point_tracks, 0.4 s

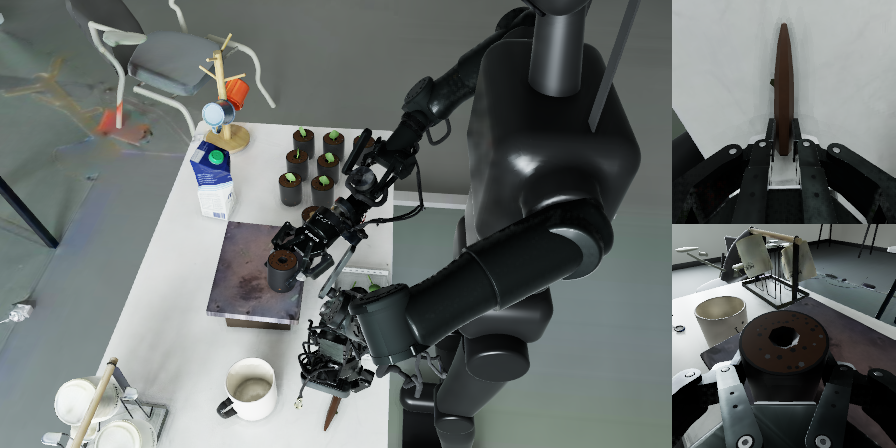R -118 104 1163, -68 70 -23, -70 -52 48, 63. L 7 328 1113, 0 68 73, -94 -25 23, 17. Camera 1057, 0 -68 -73
0: (318.8, 233.2, 1.190)
1: (292.7, 285.4, 1.143)
2: (266.5, 262.8, 1.183)
10: (340.1, 358.6, 1.025)
11: (330.8, 386.0, 1.117)
12: (348.5, 391.9, 1.109)

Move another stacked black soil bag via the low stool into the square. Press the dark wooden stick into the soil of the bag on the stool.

0: (318.8, 233.2, 1.190)
1: (291.0, 284.0, 1.146)
2: (268.1, 264.2, 1.180)
10: (340.2, 357.9, 1.024)
11: (326.0, 383.3, 1.119)
12: (353.6, 392.7, 1.105)
